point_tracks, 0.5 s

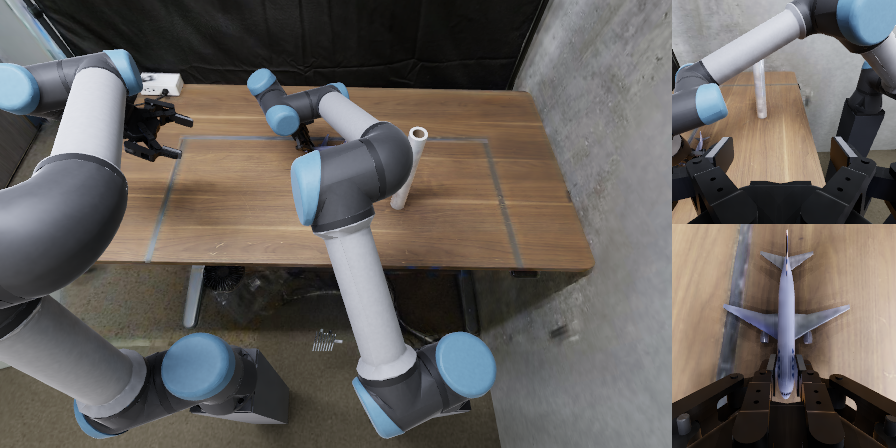R -86 -254 1198, 39 42 82, 8 87 -49, 16. L -328 -186 789, 93 24 29, -6 86 -51, 85. Camera 941, 2 -50 -86
0: (291.7, 122.7, 1.100)
1: (309.5, 142.3, 1.206)
2: (310.0, 150.6, 1.189)
10: (123.4, 120.4, 0.754)
11: (177.5, 156.6, 0.763)
12: (190.6, 120.9, 0.816)

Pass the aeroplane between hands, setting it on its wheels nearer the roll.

0: (290.8, 120.9, 1.093)
1: (308.4, 135.5, 1.211)
2: (309.5, 154.6, 1.171)
10: (123.5, 120.4, 0.755)
11: (177.5, 156.7, 0.763)
12: (190.7, 120.9, 0.817)
